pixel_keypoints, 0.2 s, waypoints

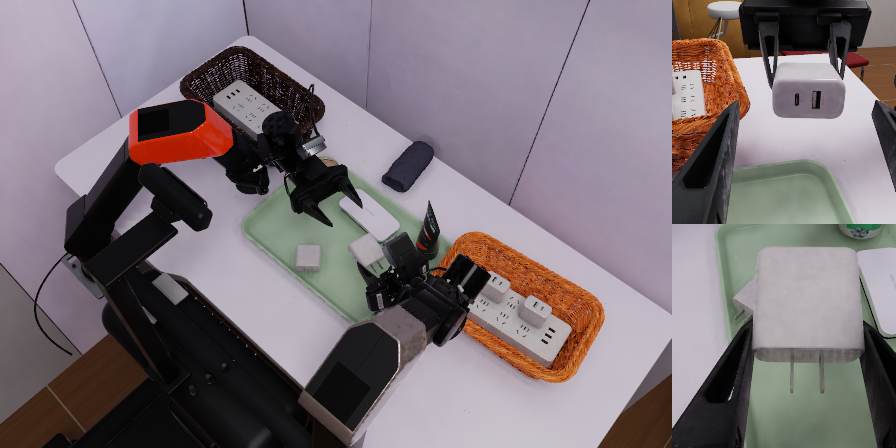R 62 61 1085, -54 -49 69, 83 -46 32, 47. L 14 -20 1107, 59 61 -53, -81 49 -34, 64. Camera 1115, 0 -55 -84

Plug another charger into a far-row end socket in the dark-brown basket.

R582604499531547502542538489 L469425500487502499528465501
